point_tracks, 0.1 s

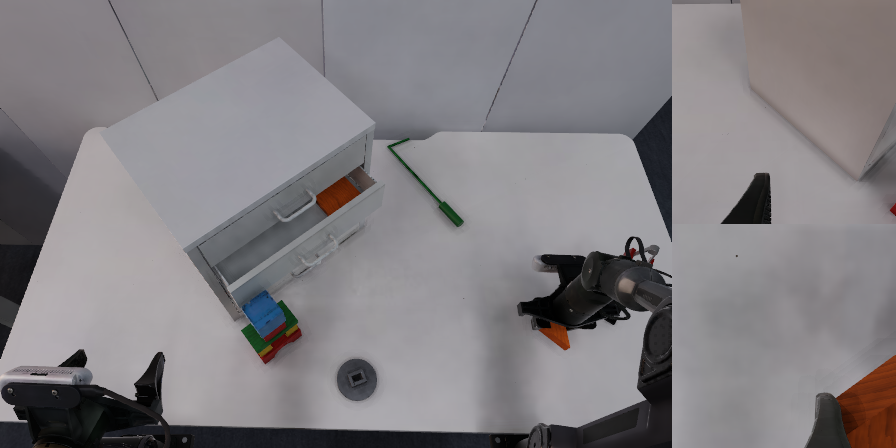R 405 187 843, 1 51 86, 100 3 -3, 49. L -285 182 585, 4 -51 86, 100 2 -3, 99. Camera 892, -1 -48 -88
0: (579.9, 299.6, 0.740)
1: (532.4, 322.4, 0.844)
2: (569.4, 323.6, 0.842)
10: (66.7, 449.1, 0.482)
11: (162.8, 364.2, 0.583)
12: (73.2, 361.4, 0.587)

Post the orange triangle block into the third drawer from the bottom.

0: (580.0, 298.9, 0.739)
1: (534.9, 322.1, 0.842)
2: (566.0, 323.2, 0.841)
10: (66.8, 449.0, 0.482)
11: (162.9, 364.1, 0.583)
12: (73.3, 361.3, 0.587)
